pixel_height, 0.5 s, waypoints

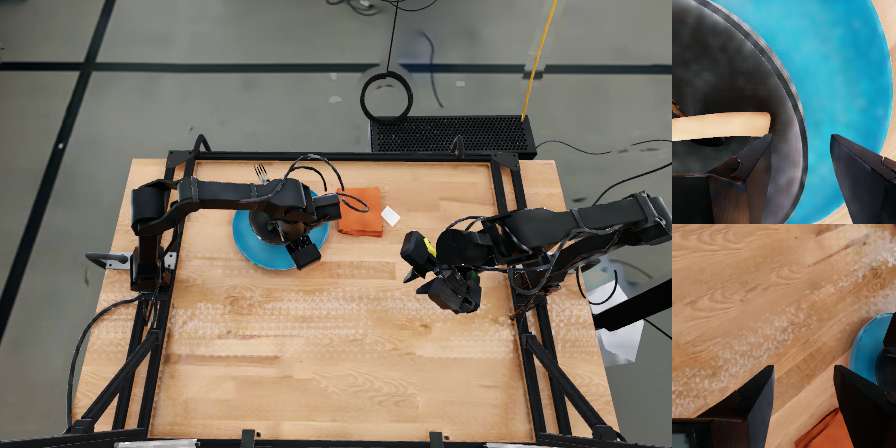R 153 795 225, -59 80 -11, -74 -48 46, 32. L -111 953 383, -9 99 8, 48 11 -87, 31. Camera 1029, 0 91 41, 100 0 0

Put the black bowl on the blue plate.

R415284235500500500501 L292238093500500500501
